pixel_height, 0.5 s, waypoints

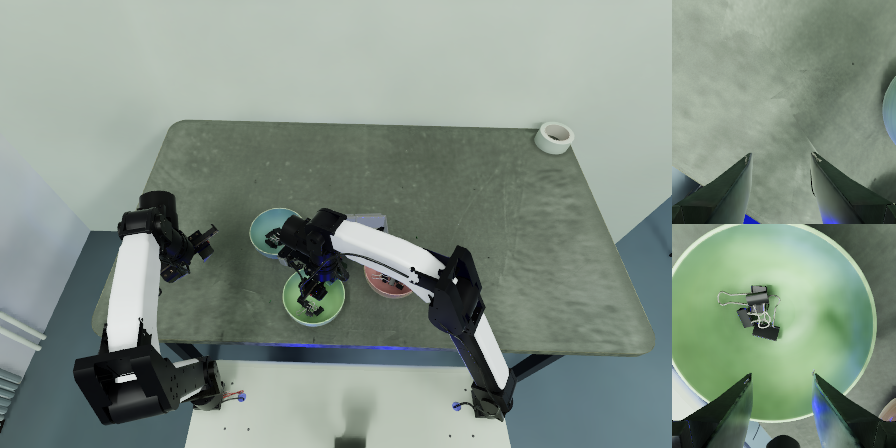R -19 819 379, -1 100 -4, 56 4 83, 34. L -301 759 408, 1 97 24, 76 -16 63, 35. Camera 922, 1 83 56, 100 -1 0

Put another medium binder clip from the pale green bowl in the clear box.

R320294103500505501501 L195265163500500500499
